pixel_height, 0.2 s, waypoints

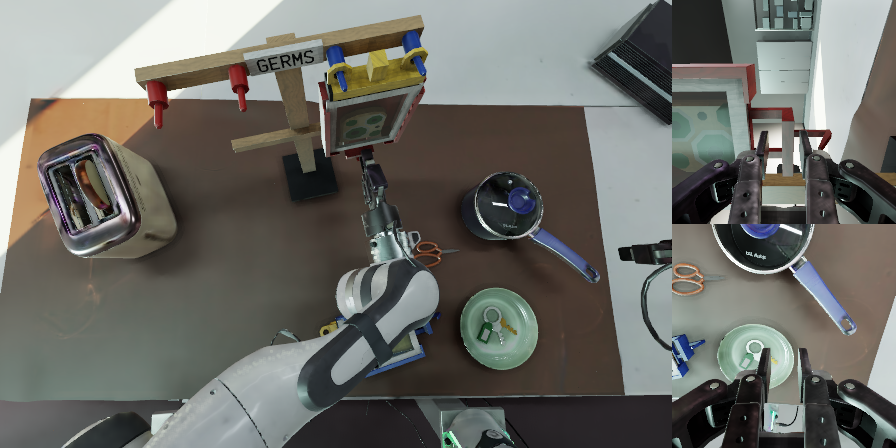R 485 438 20, 0 100 0, 100 0 8, 23. L 75 568 227, -22 0 98, 0 100 0, 30. Camera 763, 2 99 15, 100 -2 0

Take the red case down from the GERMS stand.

R637253324500500500501 L367152189501500501499
